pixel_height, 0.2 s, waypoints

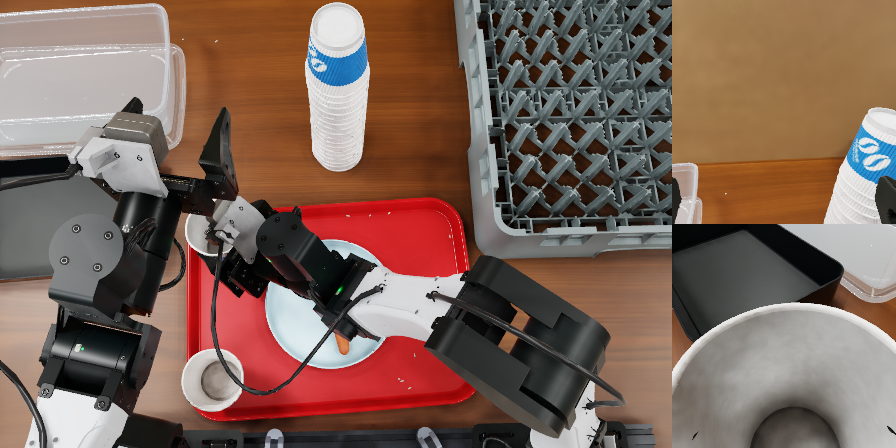R -156 819 245, -77 47 43, 51 4 86, 70. L -155 559 292, 19 2 98, 98 -11 -19, 91. Camera 910, 0 95 31, 100 0 0

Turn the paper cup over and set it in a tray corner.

R221240072503503497498 L174117348503498512501
